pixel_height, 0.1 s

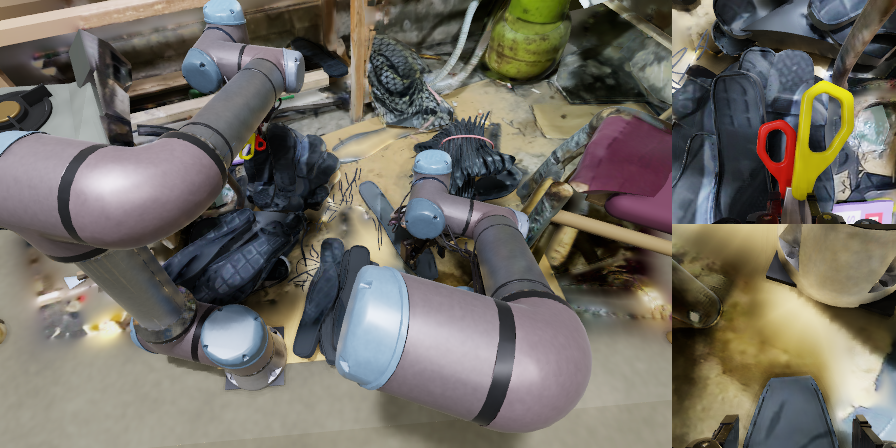R 233 867 411, 12 95 -28, -92 0 -39, 79. L -224 693 718, 0 100 -1, -99 0 -11, 19. Camera 914, -1 85 52, 100 1 0

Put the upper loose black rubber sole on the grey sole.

R415246133515524499499 L255130222500500500481
